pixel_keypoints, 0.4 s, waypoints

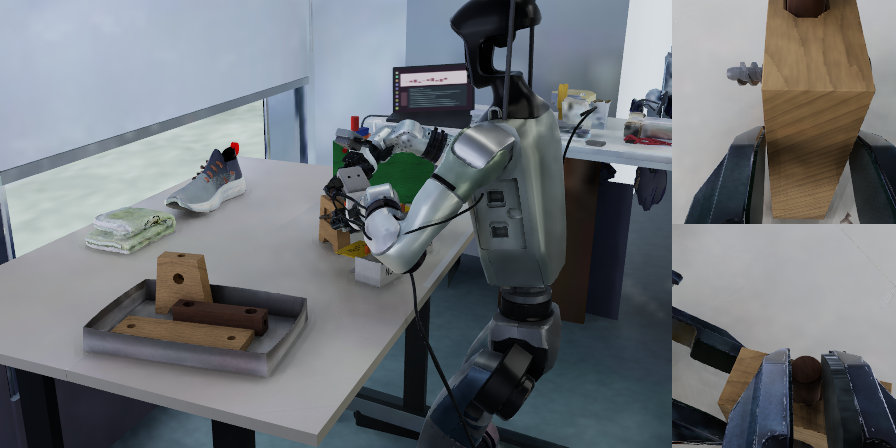R -5 -63 1498, -63 65 -41, -68 -22 70, 11. L 11 -2 1491, -38 18 91, 90 -17 41, 28. Camera 549, 0 -94 -33

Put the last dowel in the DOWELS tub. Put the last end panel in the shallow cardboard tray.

R534381496500436497493432492 L531481500509498496501500504
